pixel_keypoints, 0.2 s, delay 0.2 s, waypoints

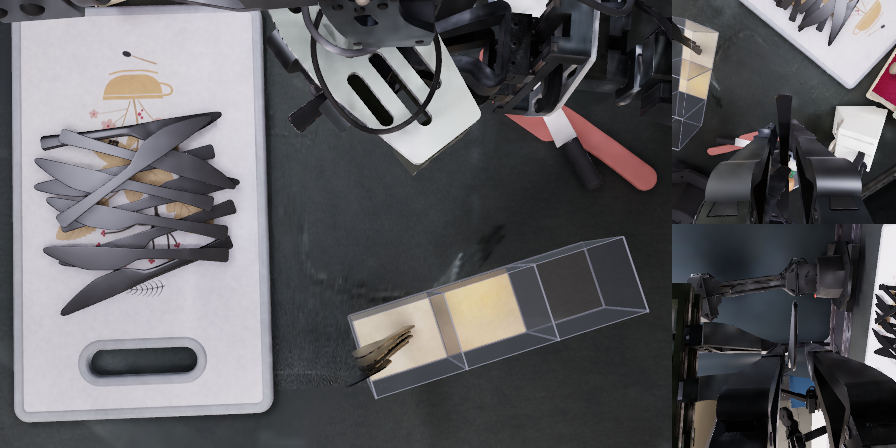R 38 -110 498, -99 -13 -1, -2 8 100, 14. L -2 -83 482, -1 7 100, -62 -78 5, 10. Camera 709, 2 -7 -100

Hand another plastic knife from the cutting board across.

R743282498560239512557254485 L501211504485279503510326503
